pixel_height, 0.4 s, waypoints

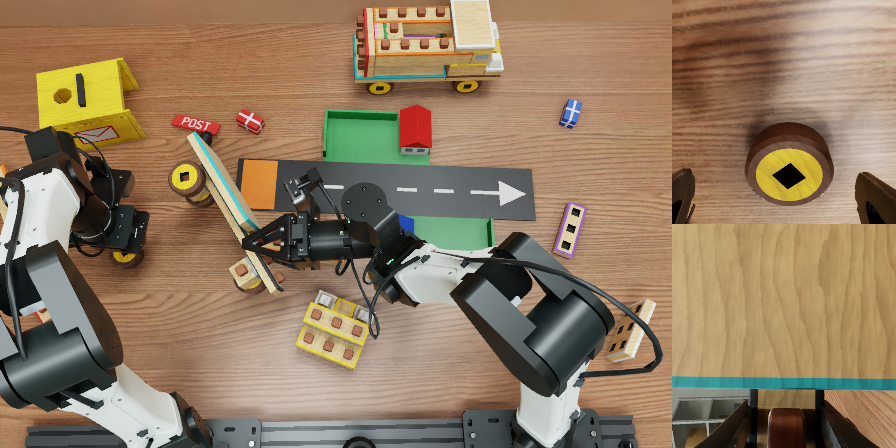R -113 770 245, -99 15 -2, 15 99 9, 31. L -346 861 283, -2 100 4, 100 2 -9, 81. Camera 908, 1 94 34, 100 -1 0

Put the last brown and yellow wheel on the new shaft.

R254246137499501500486 L124251024496501497501
